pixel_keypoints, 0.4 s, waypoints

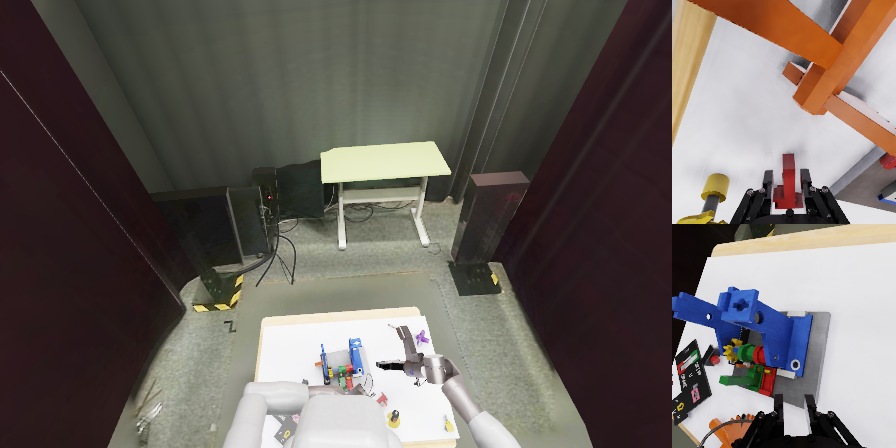R 178 554 1188, -60 29 74, 80 13 59, 20. L 133 726 1179, 24 57 79, -60 -56 58, 27. Camera 1386, -3 -71 -71

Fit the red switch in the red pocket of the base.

R568711500540709497549707503 L529771510529765512539785507
